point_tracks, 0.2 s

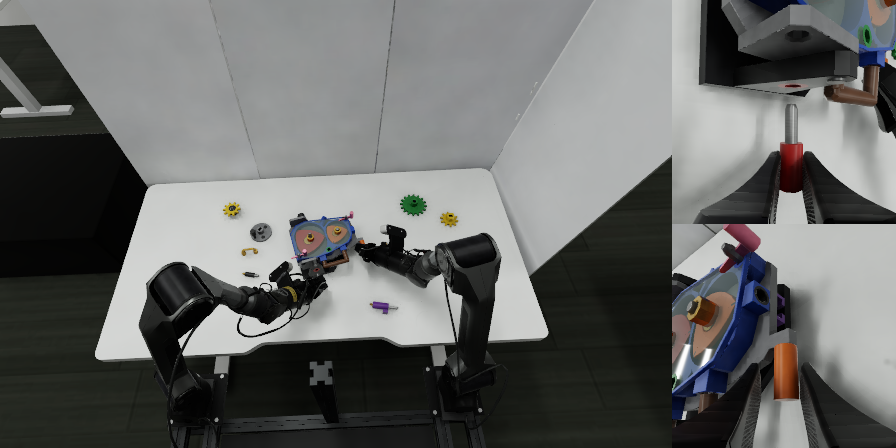R 80 70 1064, -62 -22 76, 74 16 65, 24. L -43 172 1000, 56 -6 83, 65 -58 -48, 13. Camera 970, -2 -56 -83
0: (393.4, 260.2, 0.973)
1: (357.9, 247.0, 1.050)
2: (368.4, 248.8, 1.079)
10: (291.7, 296.6, 0.901)
11: (324.4, 283.7, 0.992)
12: (316.7, 289.7, 1.008)

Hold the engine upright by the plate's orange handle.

0: (393.7, 259.3, 0.974)
1: (359.0, 246.2, 1.052)
2: (368.8, 248.0, 1.079)
10: (291.7, 296.7, 0.901)
11: (322.8, 284.9, 0.995)
12: (318.2, 288.6, 1.005)
